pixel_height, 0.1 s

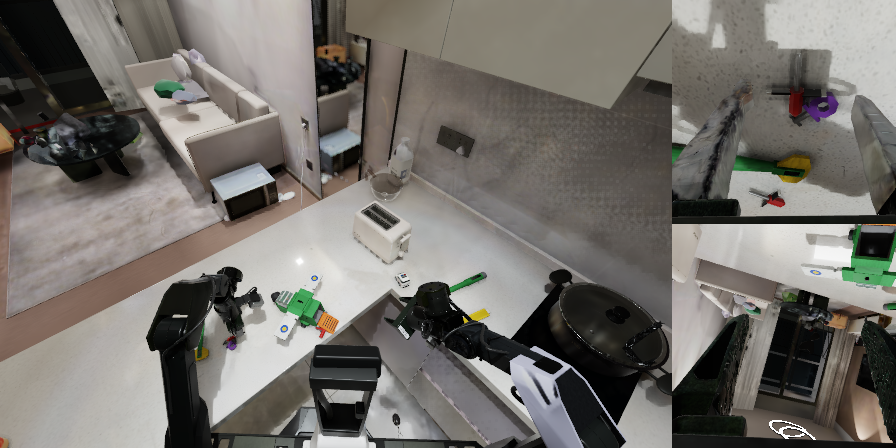R 159 720 372, -43 67 61, -68 21 -71, 65. L -329 900 411, 0 100 2, 48 2 -88, 65. Camera 966, 0 72 70, 100 0 0

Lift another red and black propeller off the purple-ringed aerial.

R395309246500500500499 L236327055499501502501
